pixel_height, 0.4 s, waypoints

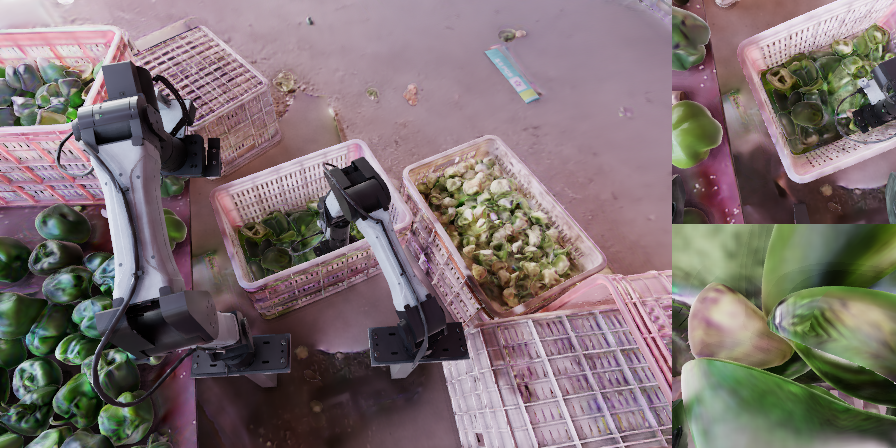R -14 1087 501, -5 98 -20, 90 12 41, 97. L -278 537 444, -2 88 47, 100 1 3, 98. Camera 1202, -2 86 51, 100 2 0

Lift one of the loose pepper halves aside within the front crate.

R338262116500501499488 L191166665
